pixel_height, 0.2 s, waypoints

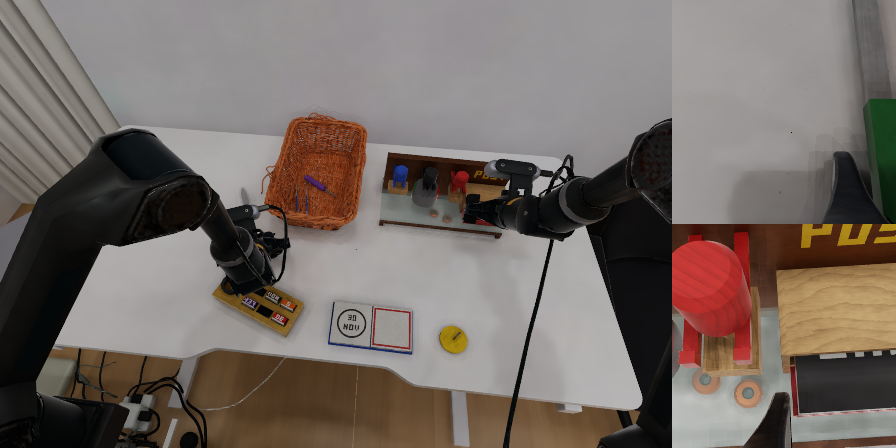R 321 597 434, 8 78 62, 99 -1 -12, 86. L -179 667 396, -23 72 66, 95 2 31, 34. Camera 681, 0 83 56, 100 0 0

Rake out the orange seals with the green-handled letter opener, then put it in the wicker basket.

R493210084500500500501 L254242010501500499487
